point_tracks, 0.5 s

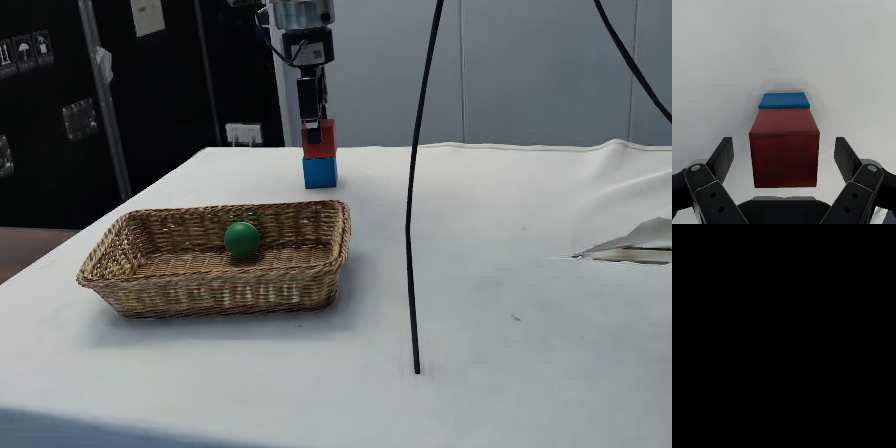R -27 -138 1152, 10 92 38, 8 -39 92, 88. Camera 388, -9 -92 -38
0: (310.0, 59.5, 1.106)
1: (315.0, 146.1, 1.102)
2: (322.2, 127.2, 1.201)

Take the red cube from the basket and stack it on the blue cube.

0: (304.6, 9.8, 1.079)
1: (309.7, 98.5, 1.075)
2: (317.5, 83.1, 1.174)
